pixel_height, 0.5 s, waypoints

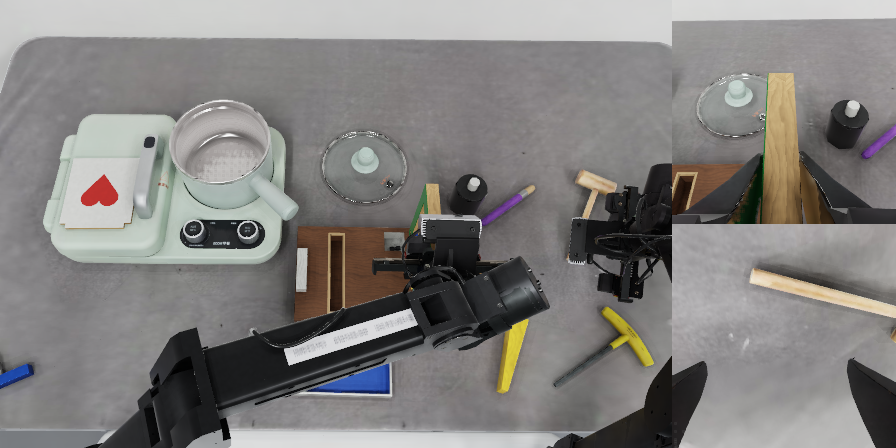R 463 784 339, 18 95 26, 17 -29 94, 84. L 149 656 310, 0 51 86, 100 0 -1, 18. Camera 849, 2 90 44, 100 -3 0

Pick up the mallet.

R605227065506436466501 L433231193500500500482
